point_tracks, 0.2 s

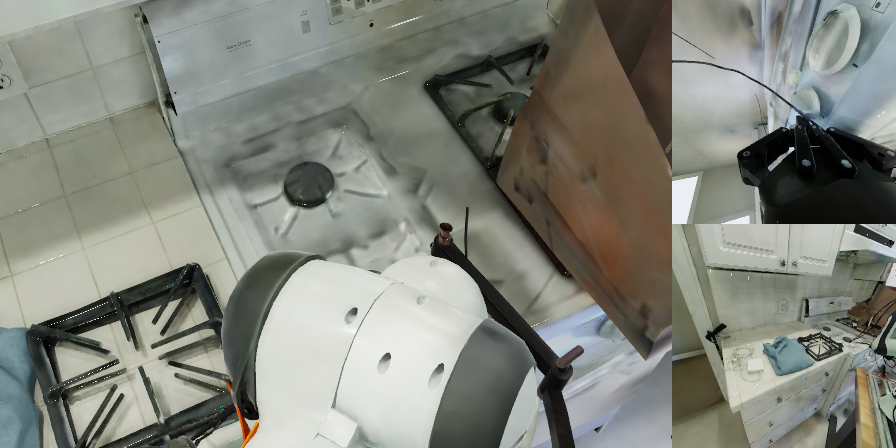R 215 239 1104, 33 11 94, -52 -80 28, 0. Camera 1013, 0 -55 -83
0: (472.1, 399.1, 0.992)
1: (490.3, 396.7, 1.101)
2: (482.2, 384.7, 1.107)

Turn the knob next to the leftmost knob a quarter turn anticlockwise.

0: (463.3, 403.2, 0.988)
1: (483.0, 400.9, 1.097)
2: (475.0, 388.7, 1.102)
